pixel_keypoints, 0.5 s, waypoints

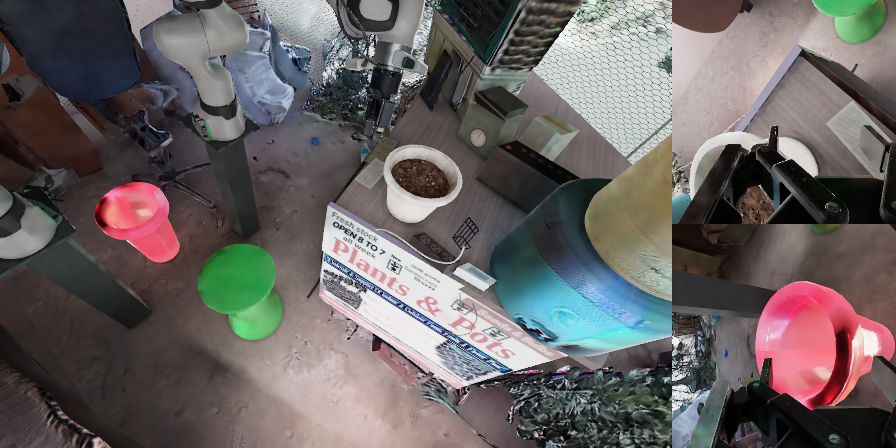R -999 -51 1130, 68 16 72, -53 79 31, 88. L 94 -233 833, -21 88 43, -19 -46 87, 74. Camera 1540, 10 -55 -83

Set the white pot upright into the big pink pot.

R181469501232459499224497503 L592285527578355514588358517
